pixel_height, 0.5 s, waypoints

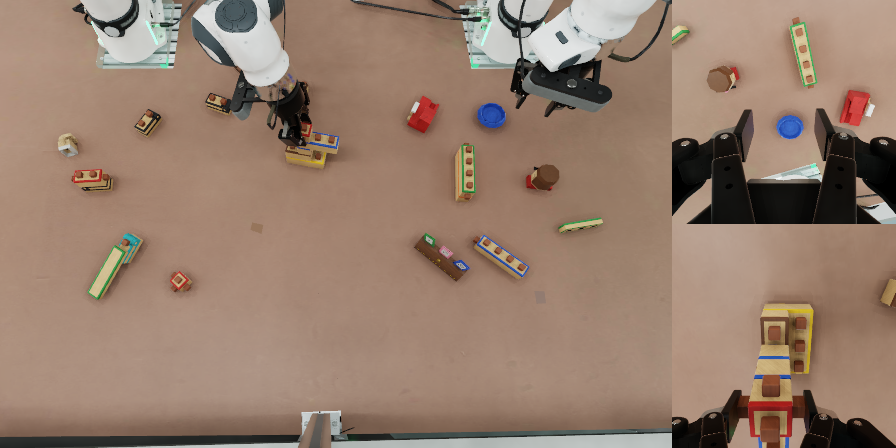R -59 905 525, 24 97 -4, 20 -1 98, 54. L 383 718 477, 0 100 0, -94 1 34, 52. Camera 1050, 1 95 32, 100 -2 0

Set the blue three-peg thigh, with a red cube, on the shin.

R303133143500499499459 L534106331500500500499
